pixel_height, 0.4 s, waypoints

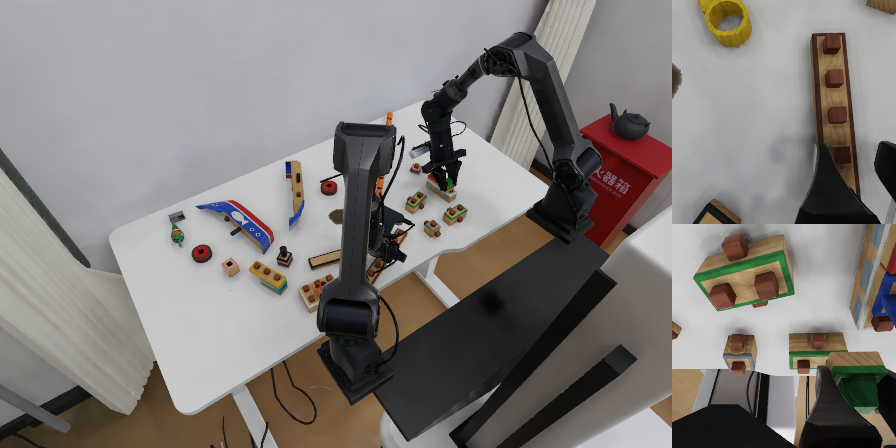R 314 846 856, 24 88 -41, 84 2 54, 30. L 121 881 651, 28 86 42, 83 0 -55, 37. Camera 932, 0 77 64, 100 0 0

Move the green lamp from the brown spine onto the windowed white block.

R455179085499488496470 L384250052500500500499
